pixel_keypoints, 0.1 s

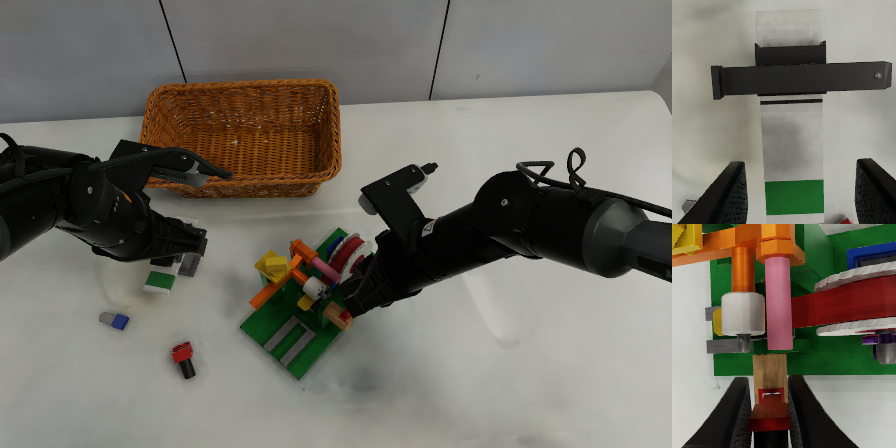R 23 71 615, -60 35 72, 60 -39 70, 15. L -218 29 649, 5 28 96, 98 17 -11, 45. Camera 684, 0 -52 -85

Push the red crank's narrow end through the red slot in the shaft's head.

R592546503514600512524588494 L277493500349542500295528500
